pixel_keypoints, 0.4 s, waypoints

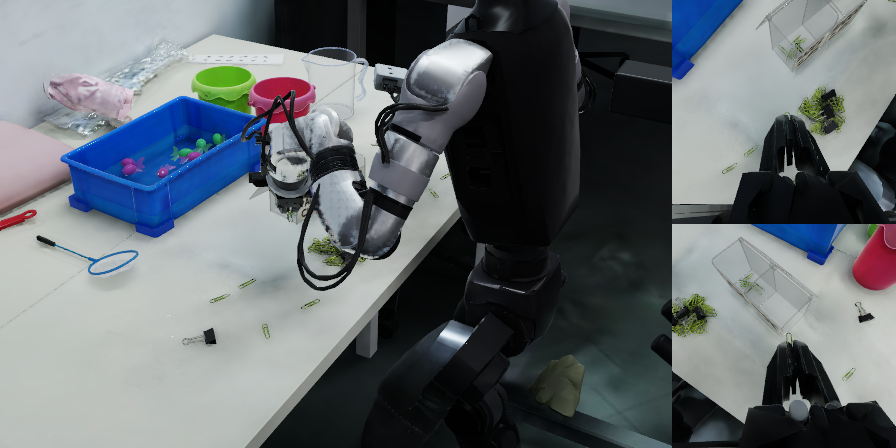R 76 -137 1517, -65 67 35, -4 -50 87, 6. L -67 -22 1329, -6 42 90, 100 -5 8, 5. Camera 759, 0 -85 -52

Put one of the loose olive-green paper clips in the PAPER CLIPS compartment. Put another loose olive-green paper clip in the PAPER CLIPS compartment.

R533290507494384475487379469 L437362566464419557452416563
